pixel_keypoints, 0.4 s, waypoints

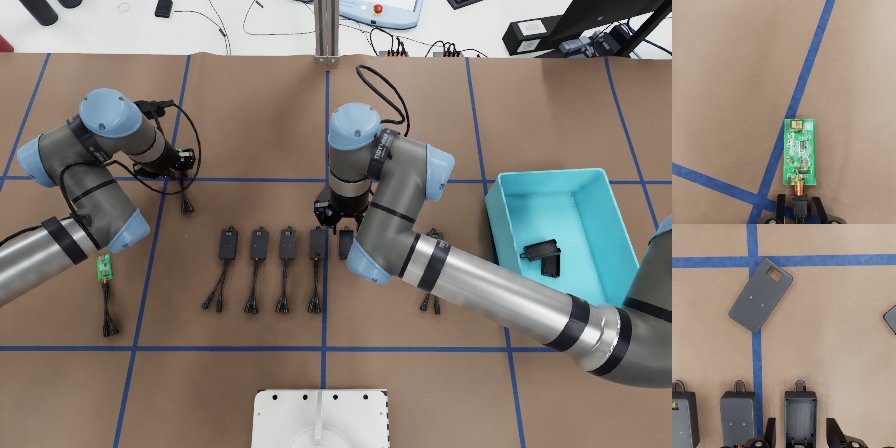R 23 12 789, -2 53 85, 100 1 2, 49. L -387 -124 870, -6 18 98, 95 -28 11, 27. Camera 796, 1 -34 -94

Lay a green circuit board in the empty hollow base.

R514492440497522463526523462 L323399502355421502333429501
